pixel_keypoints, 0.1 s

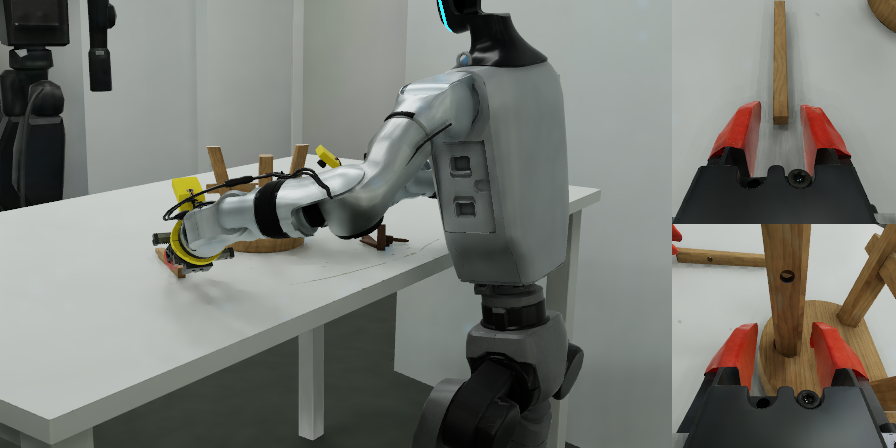R -91 -12 1358, -96 26 -6, -17 -42 89, 35. L -210 50 1216, -35 29 89, 91 -10 40, 25. Camera 352, 1 -97 -23

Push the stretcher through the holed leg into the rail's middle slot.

R511458502437501500433477503 L366527507362560505333566507
